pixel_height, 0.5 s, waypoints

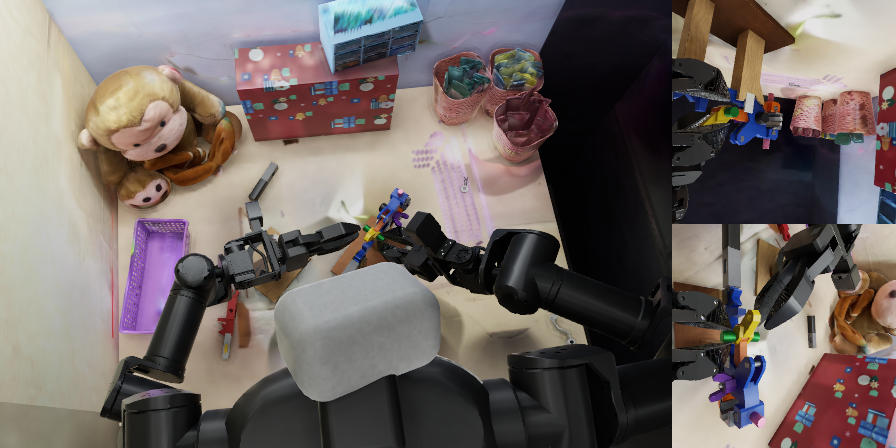R 81 1115 387, -57 67 47, 61 -5 79, 14. L 19 1116 404, 92 16 35, 12 -99 11, 26. Camera 1266, -2 93 35, 100 2 0

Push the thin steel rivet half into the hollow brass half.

R384240151500500500486 L353233150500500500501
